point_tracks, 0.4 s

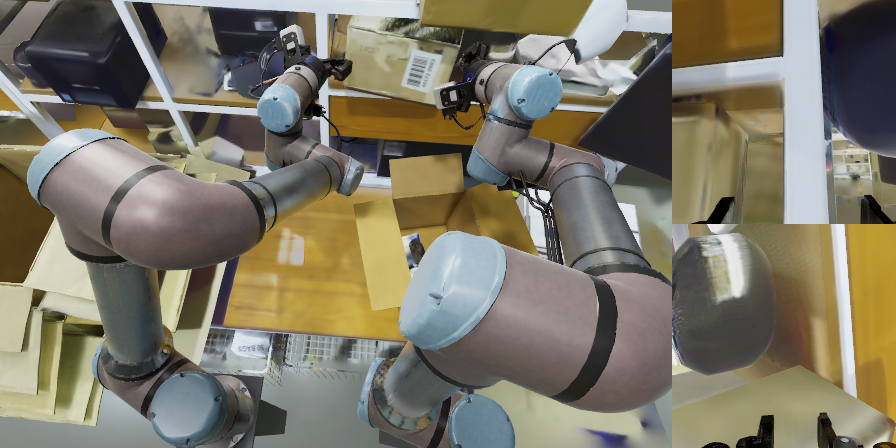R 271 -340 844, -13 -46 88, -18 88 43, 33. L -22 -413 896, 28 -68 68, -95 -27 13, 87. Camera 1090, 1 -49 -87
0: (480.4, 80.8, 0.739)
1: (459.1, 62.2, 0.833)
2: (451.7, 86.7, 0.856)
10: (310.4, 72.4, 0.814)
11: (306.0, 48.2, 0.903)
12: (348.1, 57.2, 0.889)

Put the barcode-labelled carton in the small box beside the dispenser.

0: (490.7, 71.9, 0.752)
1: (459.5, 55.8, 0.844)
2: (454.7, 80.4, 0.866)
10: (320.8, 84.6, 0.795)
11: (306.1, 59.4, 0.881)
12: (351.2, 64.0, 0.875)
